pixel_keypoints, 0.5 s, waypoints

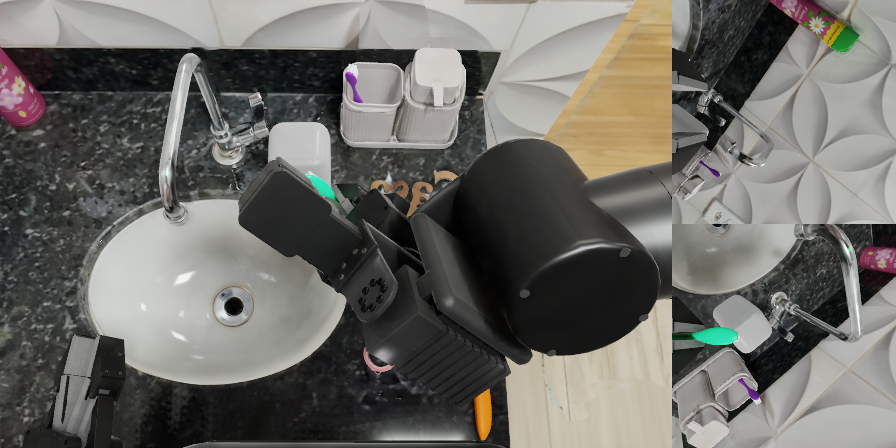R 7 -18 555, -24 -41 88, 63 -75 -18, 6. L -233 123 575, 12 -94 30, 79 -9 -61, 35. Camera 757, 0 -33 -94

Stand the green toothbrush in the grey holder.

R566421536522286468541270468 L229875500279691498245688503
